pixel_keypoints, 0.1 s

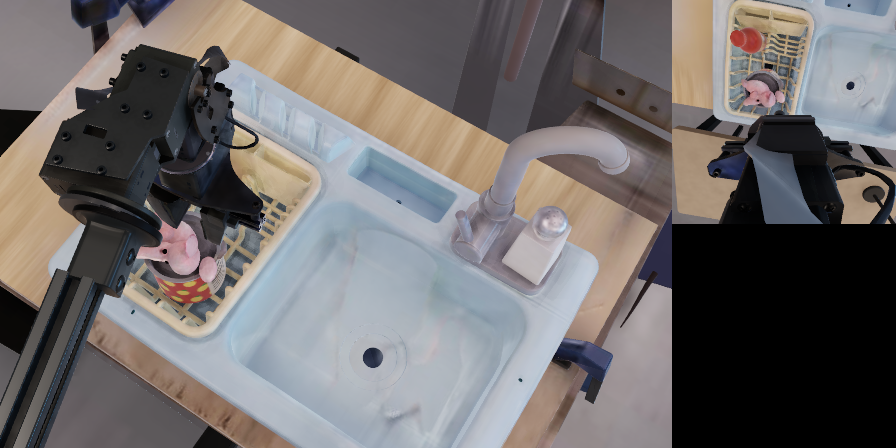R -97 -6 578, -4 42 90, 92 37 -14, 22. Camera 738, 0 -42 -91

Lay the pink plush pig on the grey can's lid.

done
